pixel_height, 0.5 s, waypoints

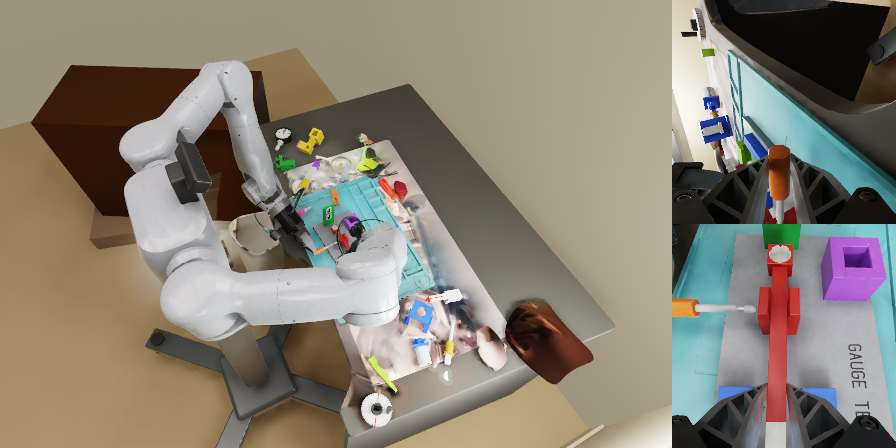R 50 1072 646, -24 87 43, 87 0 50, 12. L -63 1081 663, 64 49 -60, -26 86 43, 13. Camera 1118, 0 82 57, 100 0 0

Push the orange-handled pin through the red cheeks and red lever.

R353253046500500500488 L319248038500500500487
